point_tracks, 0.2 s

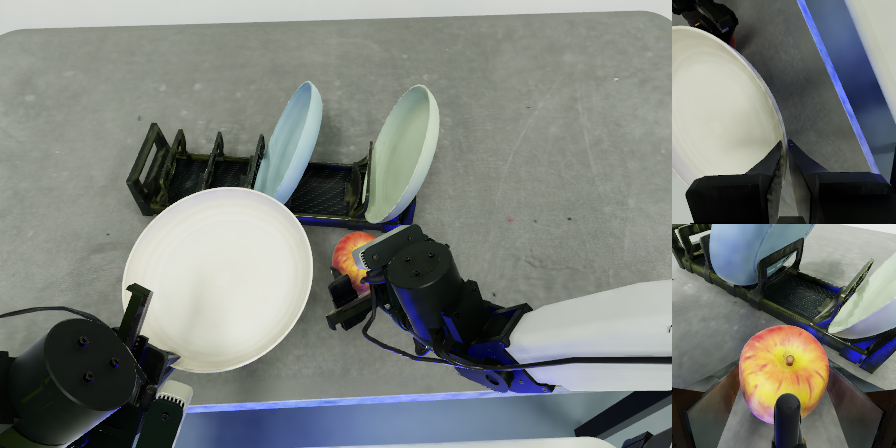R 30 48 650, -45 -31 84, 85 -42 31, 67. L -163 132 491, 29 0 96, -35 93 11, 4. Camera 610, 0 -58 -82
0: (413.9, 302.4, 0.550)
1: (330.3, 276.8, 0.637)
2: (387.3, 246.5, 0.664)
10: (69.9, 402.0, 0.376)
11: (164.2, 371.1, 0.492)
12: (171.8, 348.9, 0.489)

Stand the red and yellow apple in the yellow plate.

0: (445.6, 308.3, 0.531)
1: (367.9, 275.0, 0.624)
2: (398.8, 257.3, 0.638)
10: (89.1, 398.1, 0.383)
11: (177.3, 368.8, 0.499)
12: (183.9, 350.4, 0.498)
